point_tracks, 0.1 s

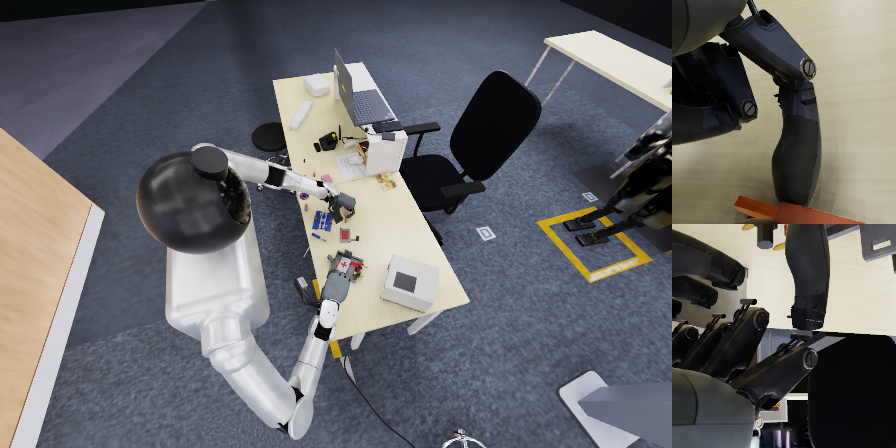R -39 228 1003, -9 14 99, 30 -94 16, 34, tips 22 90 50, 6 150 132, -22 87 78, -43 102 82, -63 120 75. L 47 -30 1309, 1 76 66, -100 3 -2, 7, tips 20 -61 65, 13 -122 129, -18 -101 59, -38 -117 63, -56 -130 67. Camera 1081, 0 -56 -83
0: (327.9, 286.0, 0.885)
1: (323.9, 289.9, 0.999)
2: (328.2, 276.2, 1.008)
3: (0.022, 0.090, 0.050)
4: (0.006, 0.150, 0.132)
5: (-0.022, 0.087, 0.078)
6: (-0.043, 0.102, 0.082)
7: (-0.063, 0.120, 0.075)
10: (345.8, 198.5, 1.231)
11: (342.8, 218.0, 1.309)
12: (348.0, 217.9, 1.310)
13: (0.020, -0.061, 0.065)
14: (0.013, -0.122, 0.129)
15: (-0.018, -0.101, 0.059)
16: (-0.038, -0.117, 0.063)
17: (-0.056, -0.130, 0.067)

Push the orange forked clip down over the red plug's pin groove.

0: (328.0, 286.0, 0.885)
1: (323.5, 290.8, 0.998)
2: (328.5, 275.3, 1.008)
4: (0.006, 0.149, 0.132)
10: (345.8, 197.1, 1.220)
11: (343.4, 216.9, 1.299)
12: (347.4, 216.7, 1.299)
13: (0.020, -0.060, 0.064)
